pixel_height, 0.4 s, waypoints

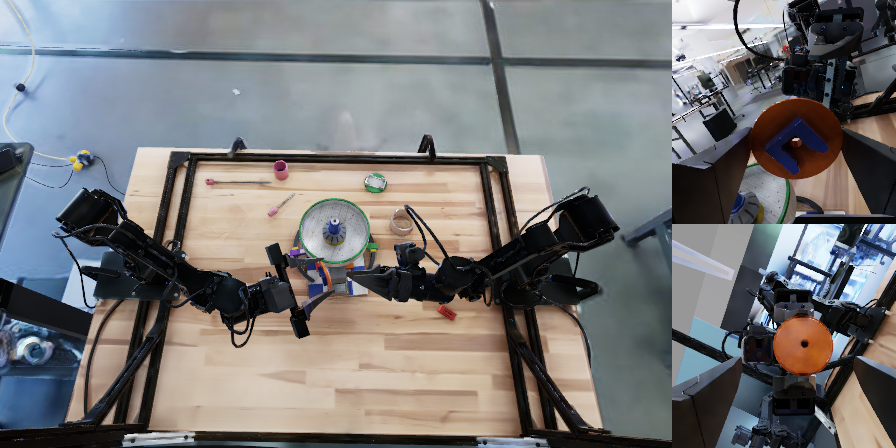R 45 765 240, -98 -16 9, -11 91 39, 79. L -19 765 243, 93 1 36, 33 41 -85, 62. Camera 1024, 1 91 42, 100 -1 0

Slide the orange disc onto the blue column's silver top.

R356278259500500500501 L325275267503500493459
